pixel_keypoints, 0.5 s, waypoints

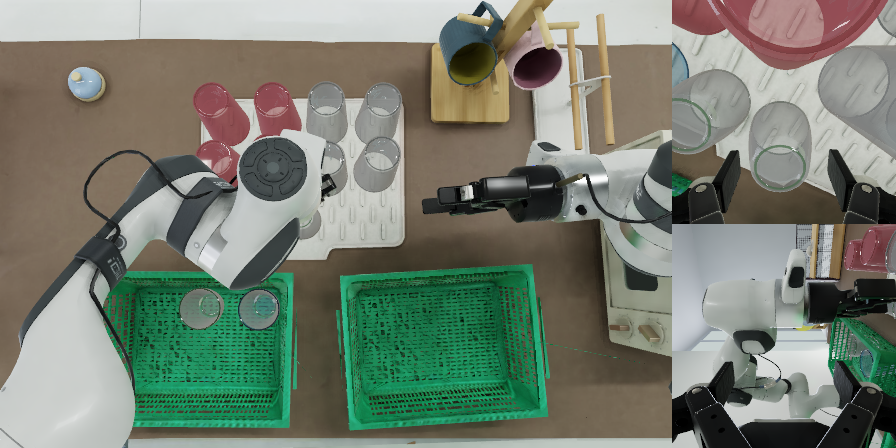R 124 -29 587, -100 9 -2, -1 11 99, 87. L -66 -25 789, -1 9 100, 87 -50 5, 70. Camera 879, 2 -11 -99

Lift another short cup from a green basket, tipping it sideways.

R681457500602457495584477503 L428525400462511415418551416
